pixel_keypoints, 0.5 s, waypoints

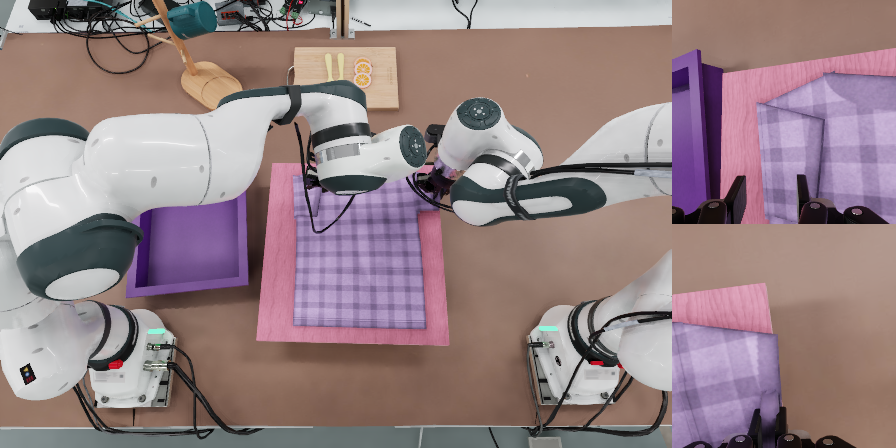R 255 -74 999, 4 31 95, 99 10 -8, 12. L -43 -89 947, -48 10 87, 87 19 46, 36. Camera 1038, -1 -35 -94

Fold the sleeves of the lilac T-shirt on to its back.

R577416429579441438588440434 L466413470470444476443442486
